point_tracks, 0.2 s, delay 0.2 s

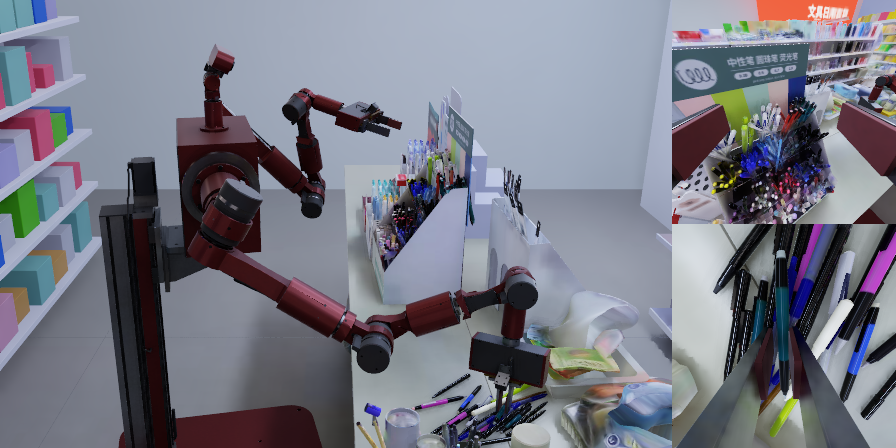R 363 393 1604, -5 96 26, -88 -17 45, 13. L 162 -280 2160, 89 36 -29, -41 31 -86, 92. Base. Camera 958, 0 -94 -34
0: (509.6, 354.4, 1.572)
1: (510.9, 407.2, 1.596)
2: (496.2, 403.0, 1.611)
10: (354.7, 115.3, 2.195)
11: (384.7, 132.3, 2.112)
12: (397.9, 124.5, 2.208)
base: (0.000, 0.000, 0.000)

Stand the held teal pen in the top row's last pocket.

0: (509.3, 356.5, 1.574)
1: (510.6, 409.2, 1.598)
2: (495.9, 405.0, 1.613)
10: (354.8, 115.3, 2.194)
11: (384.8, 132.3, 2.112)
12: (398.0, 124.5, 2.207)
